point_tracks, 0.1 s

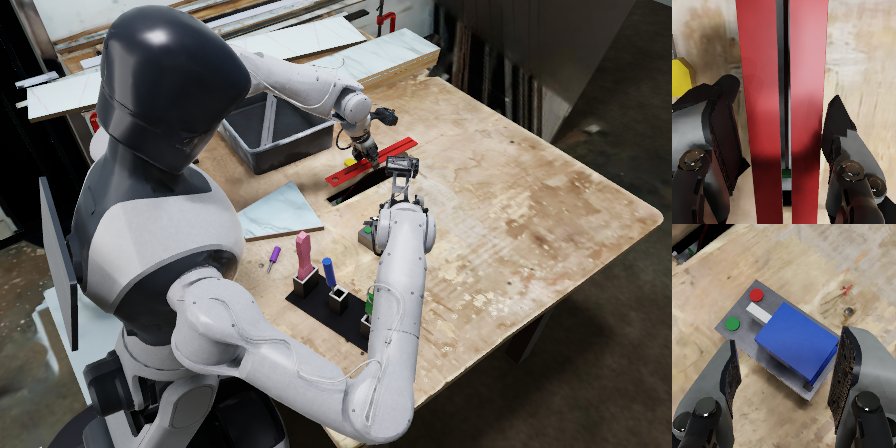R 154 -44 1160, 11 -25 96, 99 9 -9, 53. L 101 -186 1485, 28 50 82, 59 58 -56, 43. Camera 1037, 0 -69 -73
0: (404.2, 217.2, 1.044)
1: (387.1, 203.6, 1.163)
2: (419.1, 206.3, 1.157)
10: (360.6, 134.6, 1.387)
11: (377.2, 166.4, 1.468)
12: (363.7, 155.3, 1.503)

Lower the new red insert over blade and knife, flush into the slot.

0: (404.2, 217.2, 1.044)
1: (387.4, 203.6, 1.163)
2: (418.8, 206.3, 1.157)
10: (360.6, 136.9, 1.393)
11: (372.3, 164.7, 1.486)
12: (368.1, 161.2, 1.497)
